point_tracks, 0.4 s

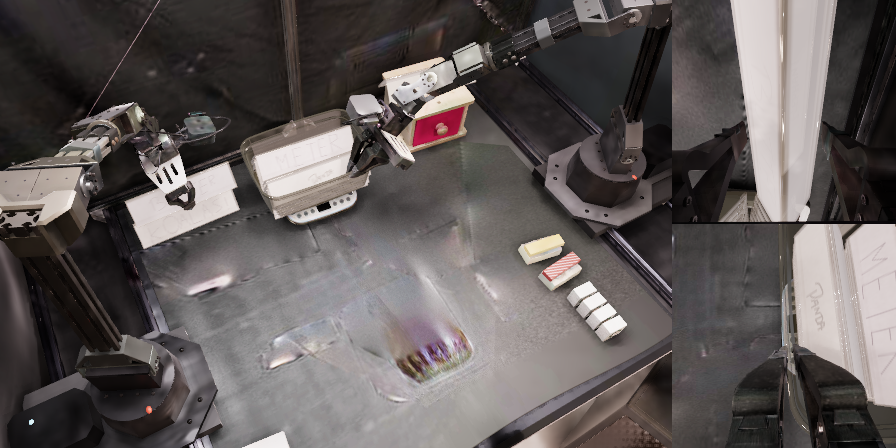R 31 -98 1051, -64 65 41, -42 -74 52, 3. L -294 -61 1070, 16 49 85, -48 -72 50, 62. Camera 928, 0 -57 -82
0: (396.5, 125.5, 1.001)
1: (355.4, 176.0, 1.045)
2: (350.1, 167.5, 1.057)
10: (154.4, 154.6, 0.967)
11: (174.6, 177.8, 1.090)
12: (189.4, 207.3, 1.049)

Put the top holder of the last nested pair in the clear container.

0: (396.4, 125.5, 1.001)
1: (355.0, 175.5, 1.046)
2: (350.3, 168.0, 1.056)
10: (150.1, 139.5, 0.937)
11: (175.1, 172.4, 1.050)
12: (182.6, 187.1, 1.030)
